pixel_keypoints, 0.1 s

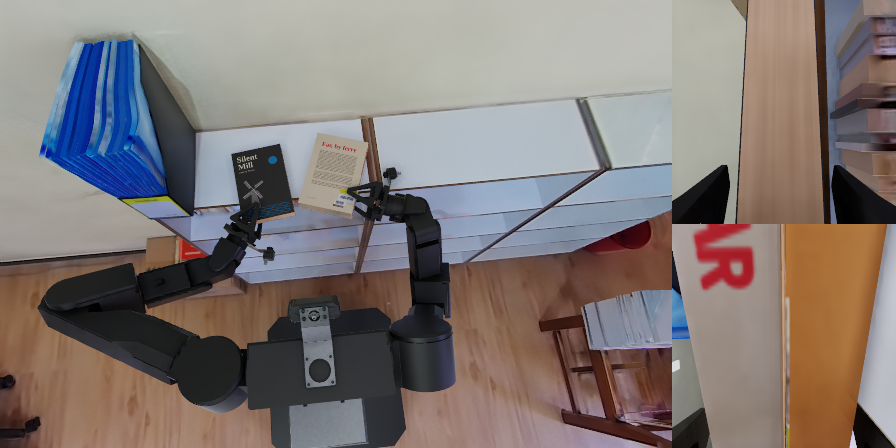R 40 -70 967, -97 -22 8, 1 32 95, 72. L -206 -36 971, 48 -83 27, 1 31 95, 52. Camera 1212, -1 -31 -95

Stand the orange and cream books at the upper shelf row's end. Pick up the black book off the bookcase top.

R559474501515448496513470504 L397536497425486501418470493
